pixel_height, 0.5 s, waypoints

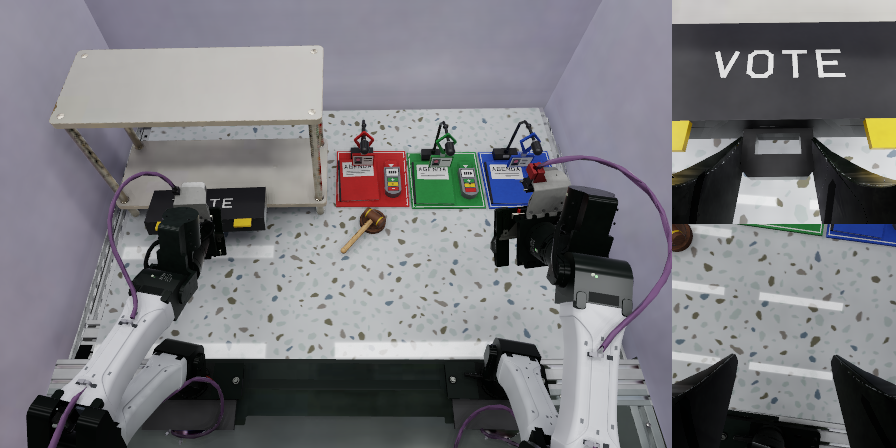R 307 724 373, -10 68 73, 99 0 13, 75. L -295 830 458, -9 50 86, 100 6 7, 54. Camera 964, -2 87 50, 100 2 0

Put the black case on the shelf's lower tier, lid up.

R516241240499500500501 L208214172519508495459
